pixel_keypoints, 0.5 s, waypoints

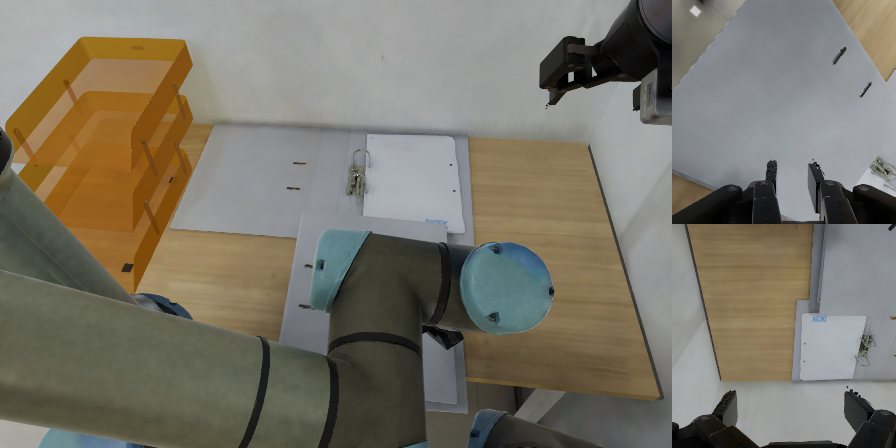R 293 -143 540, 9 17 98, -99 -6 10, 87. L 109 113 687, -10 19 98, -53 -84 11, 28. Camera 774, -5 -62 -78

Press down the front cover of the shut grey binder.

L548725433539636437540690457
